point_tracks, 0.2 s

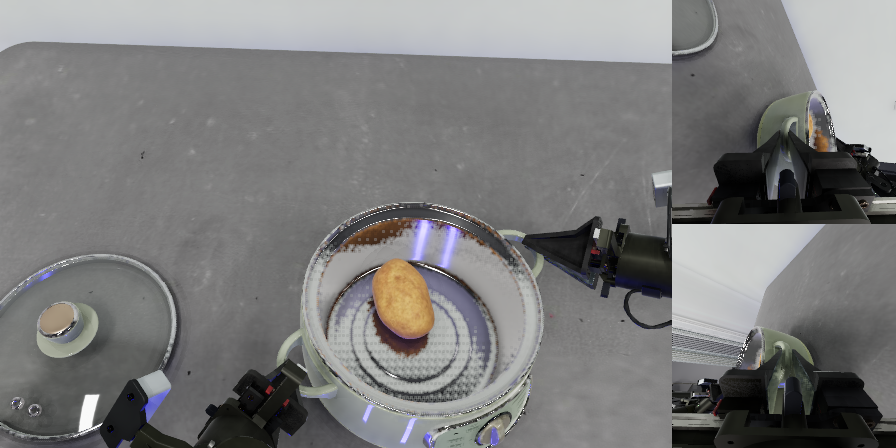R 220 23 583, -80 -17 57, 51 30 81, 13. L -48 143 493, 29 -36 89, 53 -71 -46, 13. Camera 606, 0 -58 -81
0: (659.5, 268.1, 0.515)
1: (531.5, 240.4, 0.570)
2: (537.6, 248.3, 0.597)
10: (222.5, 476.7, 0.387)
11: (293.1, 366.3, 0.486)
12: (276.1, 386.2, 0.501)

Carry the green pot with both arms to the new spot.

0: (660.0, 237.4, 0.500)
1: (530.0, 211.6, 0.558)
2: (533.6, 216.9, 0.575)
10: (206.6, 448.5, 0.371)
11: (280.2, 341.3, 0.471)
12: (270.0, 354.2, 0.481)
